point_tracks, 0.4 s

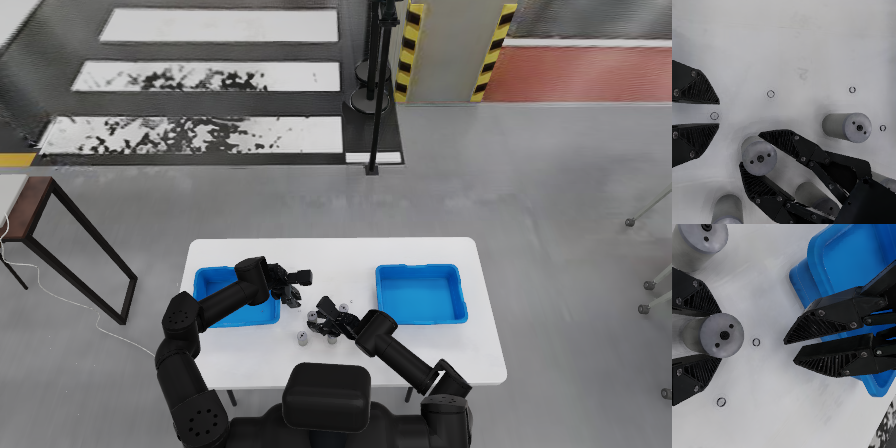R -82 351 1487, -60 8 80, 55 -69 48, 35. L -141 283 1473, 33 53 78, -1 83 -56, 19. Camera 1458, 1 -56 -83
0: (333.1, 323.4, 1.391)
1: (309.4, 325.5, 1.474)
2: (317.8, 313.6, 1.500)
10: (283.0, 288.4, 1.379)
11: (296.9, 306.8, 1.462)
12: (297.6, 296.7, 1.484)

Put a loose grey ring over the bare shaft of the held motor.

0: (333.1, 323.3, 1.391)
1: (309.9, 324.7, 1.475)
2: (317.3, 314.4, 1.498)
10: (286.7, 291.1, 1.405)
11: (299.3, 310.4, 1.485)
12: (301.0, 300.2, 1.508)
